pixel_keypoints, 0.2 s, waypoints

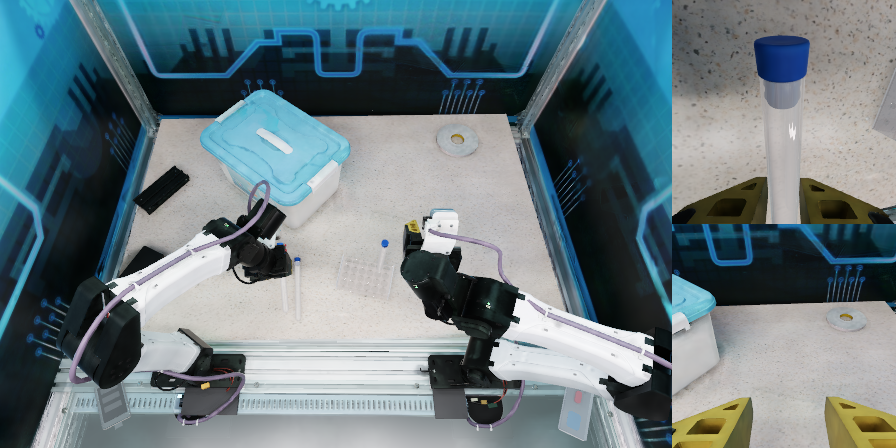R 173 4 787, 1 -71 70, 100 0 -1, 34. L -126 109 933, 29 35 89, 95 -19 -23, 13. Camera 953, 0 -50 -87

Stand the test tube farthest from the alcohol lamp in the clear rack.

R599577500574503500605503500 L424558481455557490448559489
